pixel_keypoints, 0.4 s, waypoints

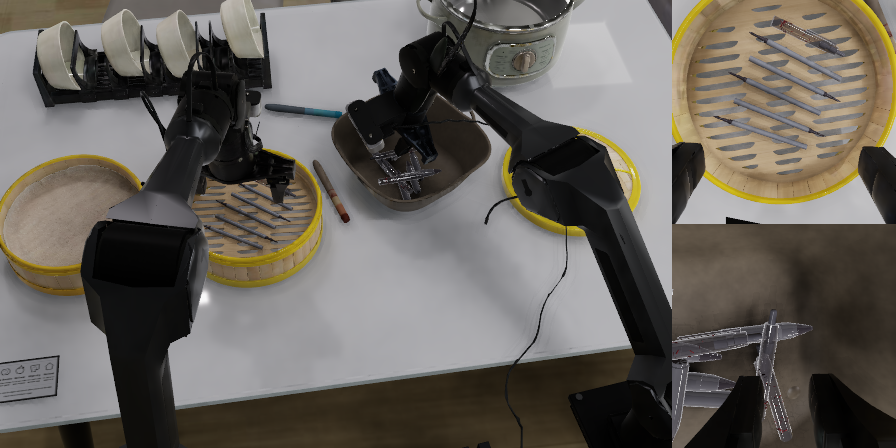R 94 -136 1245, -14 39 91, -48 -83 28, 23. L -131 -48 1066, 2 42 91, 99 10 -6, 90. Camera 966, 1 -60 -80

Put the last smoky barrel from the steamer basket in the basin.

R602277458585362461578320465 L411337515457391523383410510
